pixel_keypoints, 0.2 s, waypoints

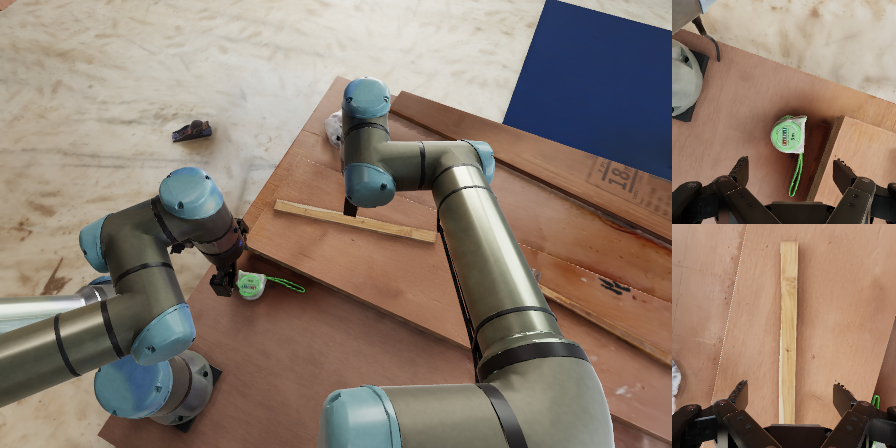R 45 -60 851, -1 44 90, -23 87 -43, 88. L -207 95 790, 0 45 89, 13 -89 44, 87. Camera 881, 0 -44 -90

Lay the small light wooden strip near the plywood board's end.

done
